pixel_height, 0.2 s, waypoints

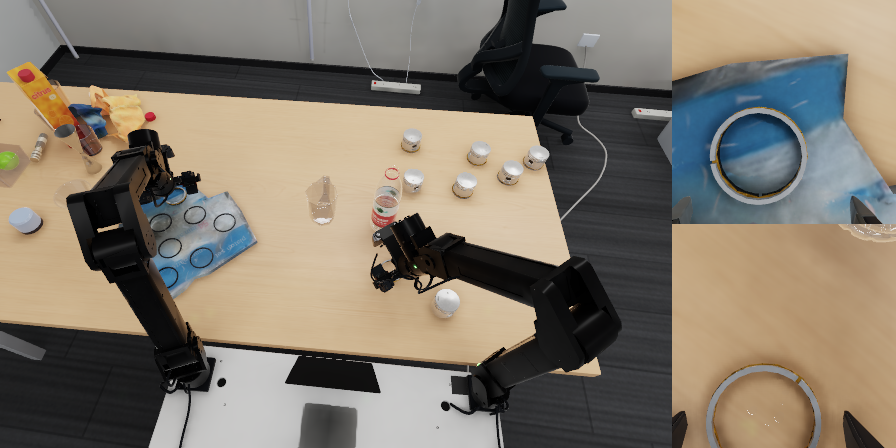R 144 846 414, -22 91 36, 85 -1 53, 72. L -419 811 611, -11 91 40, 96 0 27, 72. Camera 867, 1 84 54, 100 -1 0

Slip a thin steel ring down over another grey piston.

R393270017500500500501 L170193057500497500501
